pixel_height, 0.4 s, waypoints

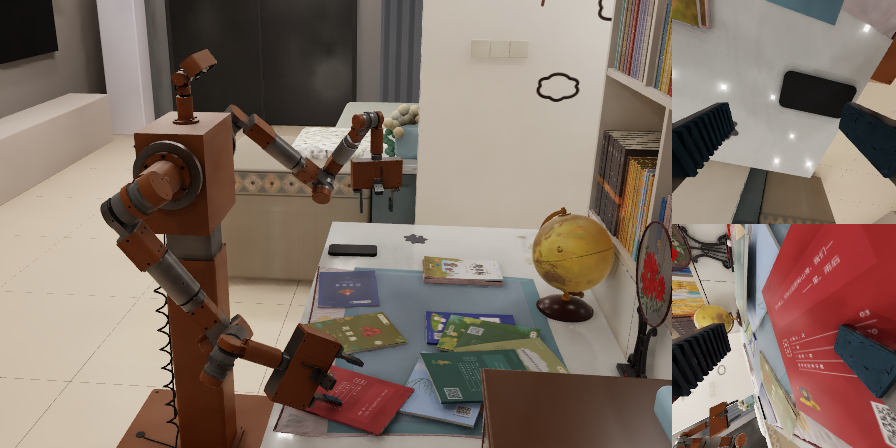R 20 821 1281, 77 52 37, -46 85 -23, 87. L 128 724 2137, 1 100 0, -99 1 -15, 88. Base. Head 0 52. Camera 877, 0 34 94, 100 0 0

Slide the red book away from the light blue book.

R343381057500499500501 L376208153500500500499 B500500494 E500499
